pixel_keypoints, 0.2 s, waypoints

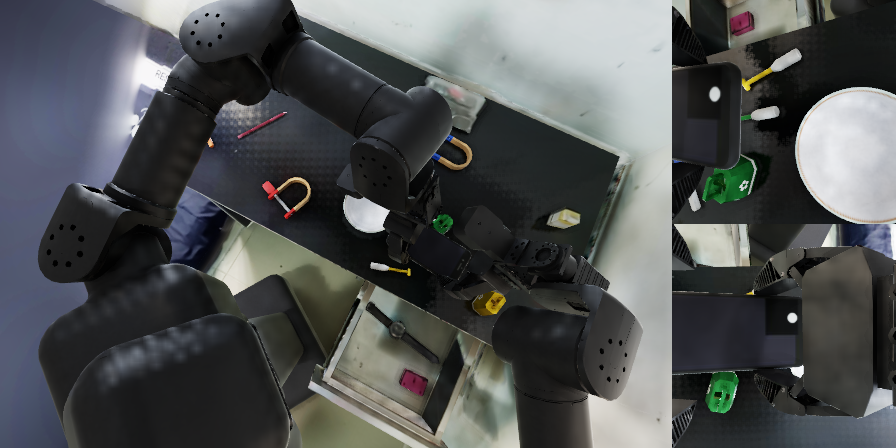R 215 58 651, -32 -2 95, 56 -81 17, 94. L 160 32 696, 29 38 88, 55 -82 18, 78. Camera 808, 0 -21 -98

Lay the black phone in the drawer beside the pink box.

R656557522595585517625509519 L573488500586506495571542505
